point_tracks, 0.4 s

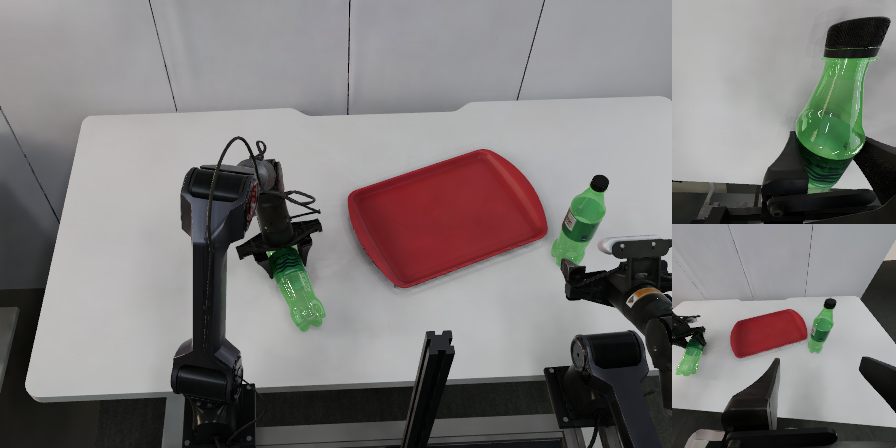R 409 62 1123, -12 -37 92, 99 -7 11, 99. L -97 79 1409, 13 73 67, 93 -32 18, 61. Camera 1216, 0 -59 -81
0: (639.2, 300.1, 1.012)
1: (562.8, 266.8, 1.116)
2: (636.1, 261.3, 1.129)
10: (274.6, 219.2, 1.329)
11: (305.4, 257.9, 1.416)
12: (266.4, 271.7, 1.401)

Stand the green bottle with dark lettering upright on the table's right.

0: (639.2, 300.1, 1.012)
1: (562.9, 266.7, 1.116)
2: (636.2, 261.3, 1.129)
10: (275.3, 220.7, 1.329)
11: (302.6, 260.8, 1.415)
12: (271.3, 272.0, 1.403)
